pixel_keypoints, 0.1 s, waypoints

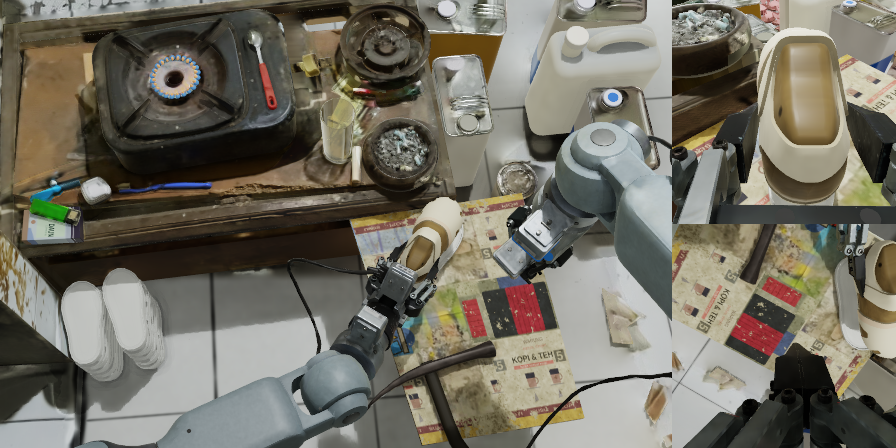R 253 58 1222, -13 40 91, -70 -69 20, 0. L 136 46 1379, 47 -62 63, 87 46 -19, 54. Camera 1405, 0 -36 -93

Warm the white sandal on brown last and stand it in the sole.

R707513500683568500672553500 L556622511597555513580540508
